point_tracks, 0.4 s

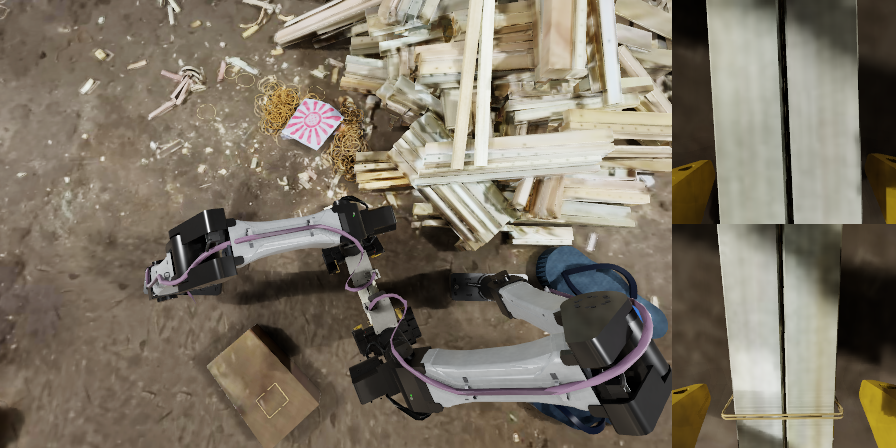R 111 243 645, -9 -8 99, 92 -38 5, 93. L 50 99 692, 16 53 83, -93 37 -6, 94. Camera 715, -1 -16 -99
0: (395.7, 347.8, 0.525)
1: (359.7, 330.2, 0.642)
2: (401.1, 312.1, 0.647)
10: (349.7, 239.5, 0.592)
11: (335.1, 269.1, 0.688)
12: (374.1, 252.8, 0.695)

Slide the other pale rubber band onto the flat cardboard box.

0: (395.8, 348.2, 0.525)
1: (367.6, 327.2, 0.643)
2: (393.8, 315.7, 0.646)
10: (349.6, 239.2, 0.592)
11: (345.0, 264.6, 0.690)
12: (364.1, 256.7, 0.694)
